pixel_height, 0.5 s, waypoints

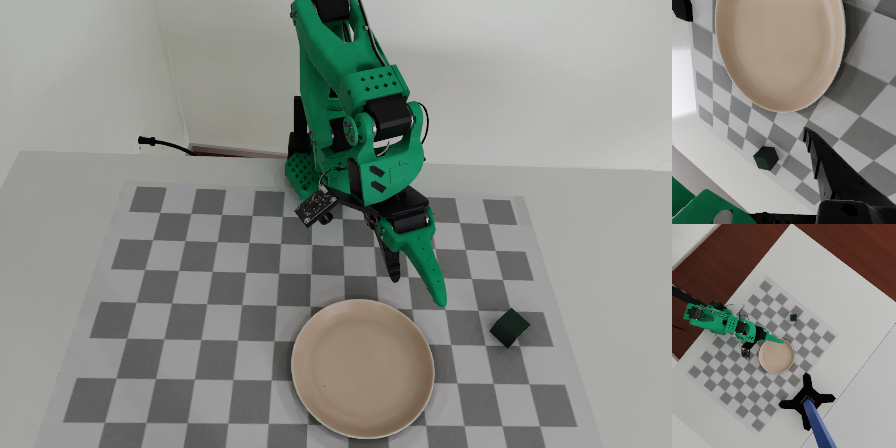R 92 402 245, 18 89 -42, -31 46 83, 87. Camera 469, 5 79 61, 100 -7 0

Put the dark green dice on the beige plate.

R482289070526472514472
